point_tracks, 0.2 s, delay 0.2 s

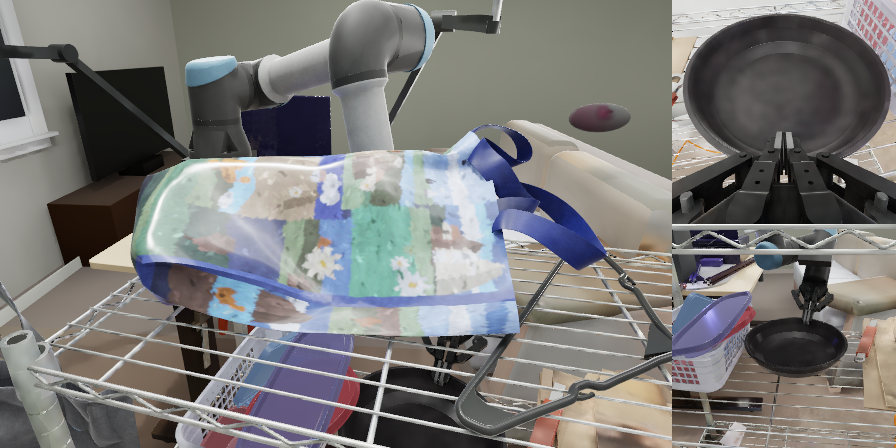R 179 253 691, -33 89 -31, -89 -18 42, 1. Camera 559, 0 -92 -39
0: (457.9, 305.5, 0.729)
1: (447.3, 374.6, 0.687)
2: (434.8, 370.3, 0.696)

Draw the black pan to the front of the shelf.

0: (464.1, 290.9, 0.761)
1: (454.2, 356.1, 0.720)
2: (442.8, 352.5, 0.729)
